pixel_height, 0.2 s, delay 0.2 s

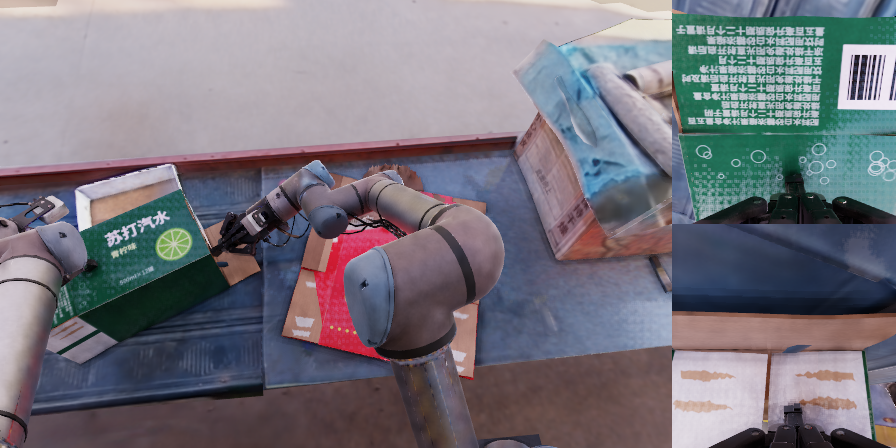R -282 928 440, -81 35 -47, 50 0 -87, 0. L -496 801 350, 30 94 18, -50 0 87, 1. Camera 995, 0 87 48, 100 0 0

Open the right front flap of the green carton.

R207255070495500509500 L088265194500500500499
